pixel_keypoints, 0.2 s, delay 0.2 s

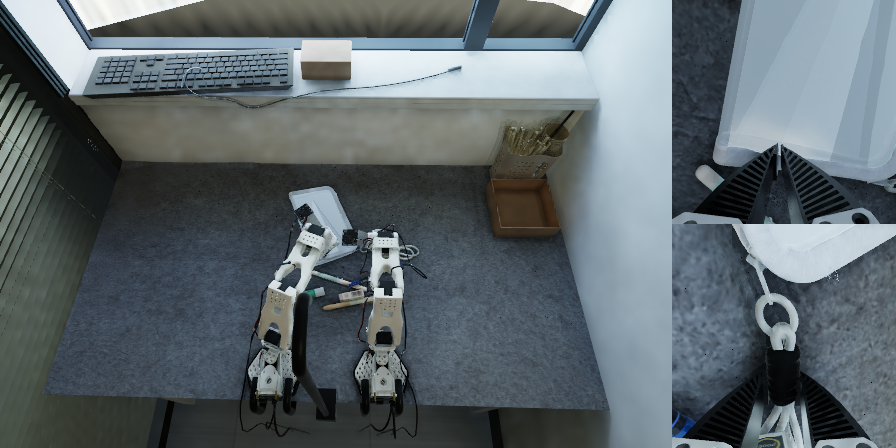R 111 51 1004, 5 20 98, 4 -98 19, 11. L -15 57 983, 12 29 95, 82 -57 8, 0. Camera 927, -2 -48 -88

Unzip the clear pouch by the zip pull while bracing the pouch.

R554513506550531506549519504 L486524506
